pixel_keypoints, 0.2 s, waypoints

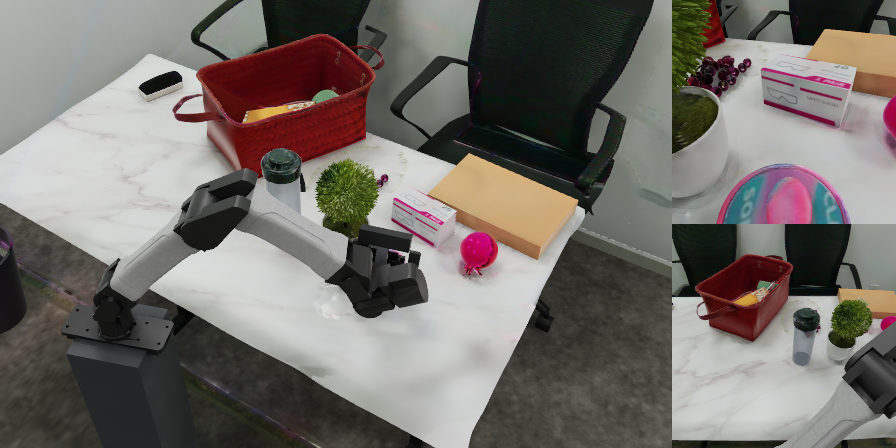R 95 102 1465, 24 -36 90, 96 21 -17, 74. Camera 1120, 0 -73 -69

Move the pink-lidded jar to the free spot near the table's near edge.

R539619495527569496575583496
